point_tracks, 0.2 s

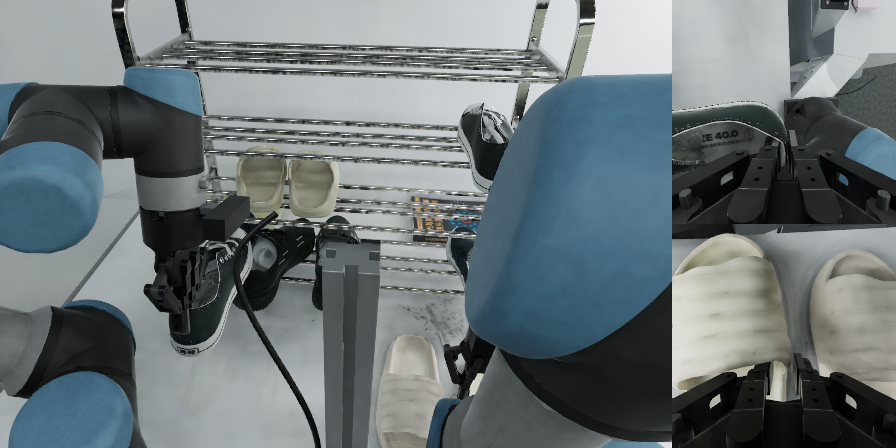R 223 282 724, -15 92 35, -97 -20 10, 19. L -197 120 572, -5 94 34, -11 33 -94, 6. Camera 693, 0 -82 -57
0: (492.9, 335.3, 0.682)
1: (484.6, 399.8, 0.722)
2: (460.5, 394.0, 0.726)
10: (176.0, 230.4, 0.531)
11: (178.4, 322.9, 0.560)
12: (187.2, 312.2, 0.584)

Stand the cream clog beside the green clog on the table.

0: (493.1, 335.1, 0.682)
1: (488.1, 400.4, 0.721)
2: (457.4, 393.1, 0.726)
10: (176.3, 230.3, 0.531)
11: (179.6, 321.5, 0.562)
12: (186.4, 313.2, 0.581)
